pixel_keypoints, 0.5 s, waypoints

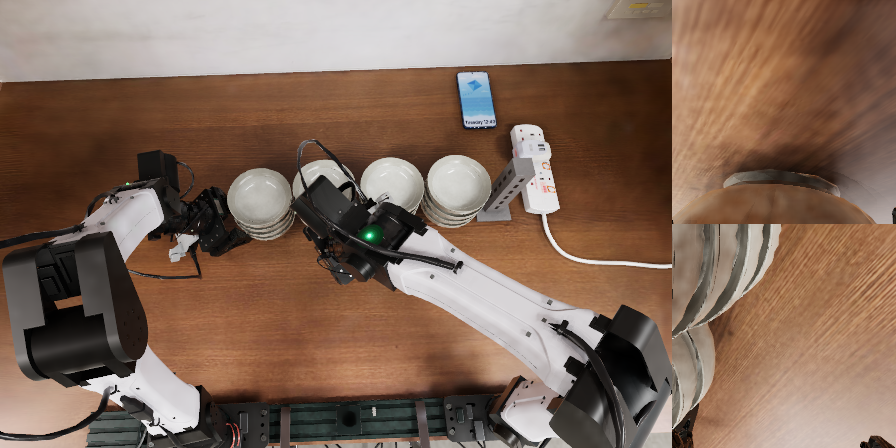R -12 35 685, -24 5 97, 55 83 9, 51. L -190 1 813, 54 10 83, -43 -82 38, 70. Camera 793, -1 -36 -93

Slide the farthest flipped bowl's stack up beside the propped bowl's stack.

R512531500481503500506559500 L354487498396468498412524501
